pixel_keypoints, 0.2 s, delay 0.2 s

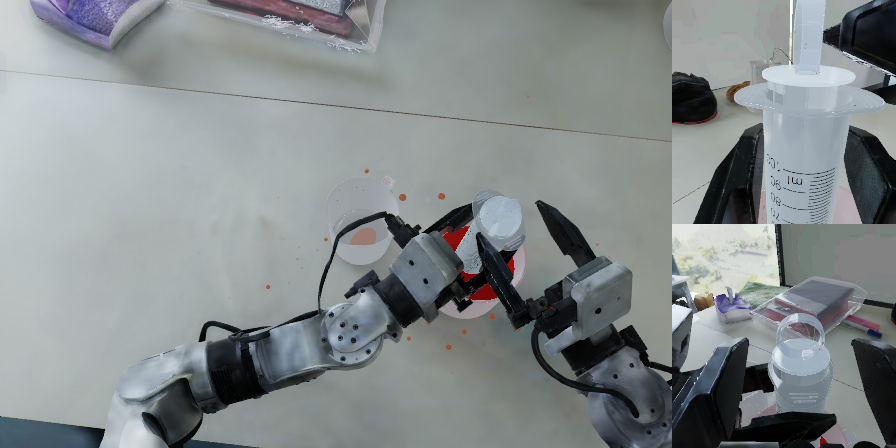R 157 3 739, -48 -84 26, 88 -44 21, 56. L 153 0 792, 80 -59 9, 59 77 -22, 38. Camera 925, 0 -29 -96

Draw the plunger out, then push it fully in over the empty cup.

R744658509636509510701458509 L561613500679530501646470498
